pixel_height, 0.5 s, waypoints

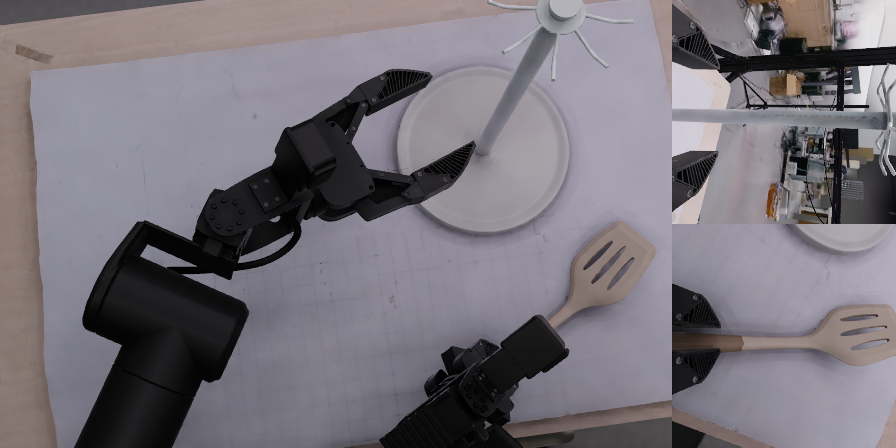R 188 1072 46, 37 88 28, 61 0 -79, 20. L 107 838 276, 85 18 50, 50 0 -86, 75. Camera 1092, 0 98 20, 100 0 0

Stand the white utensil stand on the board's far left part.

R500368021500500500525 L470106248501500500491
